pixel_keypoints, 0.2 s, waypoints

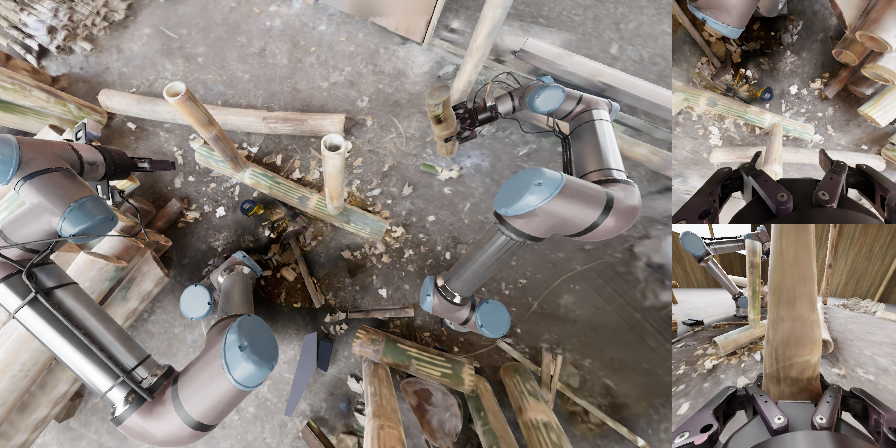R 407 -358 871, -84 24 48, -17 -97 19, 79. L -497 -165 634, 7 -23 97, -100 -5 6, 88. Camera 969, -2 -25 -97

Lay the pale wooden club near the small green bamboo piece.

R647360519616396553611376527
